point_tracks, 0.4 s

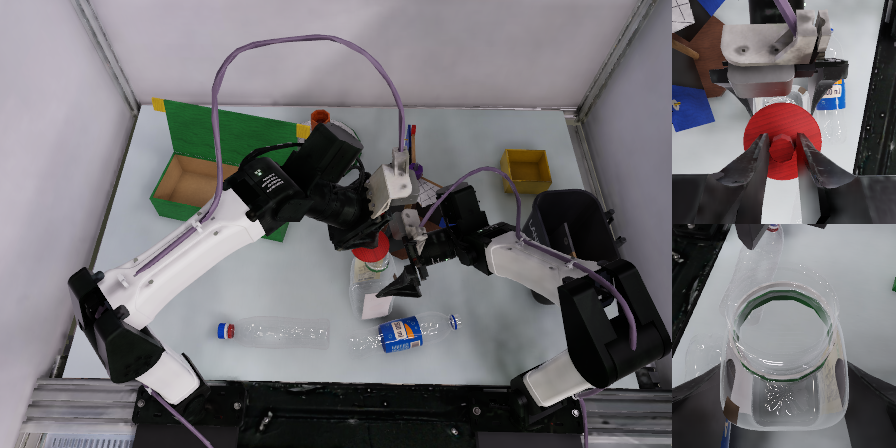R 77 91 932, -94 29 16, -18 -85 50, 77. L 60 17 799, 73 24 63, 15 85 -50, 17. Camera 983, -1 -51 -86
0: (440.8, 254.7, 0.913)
1: (383.4, 297.1, 0.907)
2: (371.8, 250.0, 0.956)
10: (316.6, 215.3, 0.723)
11: (376.1, 244.7, 0.790)
12: (371.9, 224.7, 0.808)

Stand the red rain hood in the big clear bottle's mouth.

0: (440.8, 254.8, 0.913)
1: (380.9, 287.2, 0.917)
2: (374.1, 259.3, 0.946)
10: (322.6, 214.1, 0.730)
11: (379.9, 238.6, 0.802)
12: (377.4, 227.8, 0.812)
